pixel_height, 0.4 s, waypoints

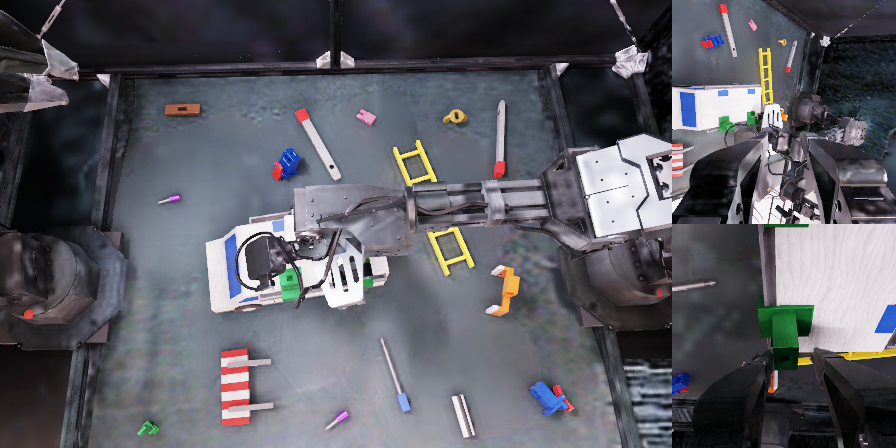R 39 667 181, 24 97 4, -20 1 98, 27. L -230 347 250, 70 66 29, 63 -75 18, 27. Camera 822, 1 94 34, 100 -1 0

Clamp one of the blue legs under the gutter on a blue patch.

R353257193500501500501 L058081475500500500499
